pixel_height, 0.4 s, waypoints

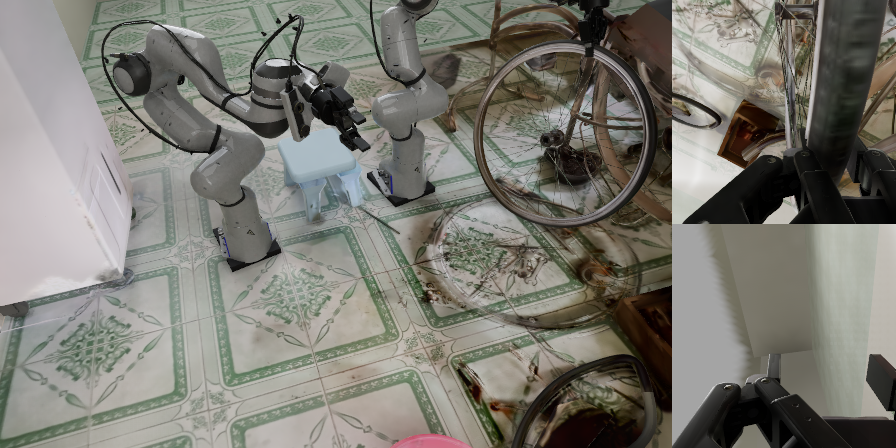R 24 571 887, 49 1 -87, 12 99 8, 68. L 691 634 1352, 4 89 -45, 75 27 61, 27. Camera 1160, -4 68 73, 100 6 0

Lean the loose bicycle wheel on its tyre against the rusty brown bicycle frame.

R363135589499500500501 L595053521498502509473
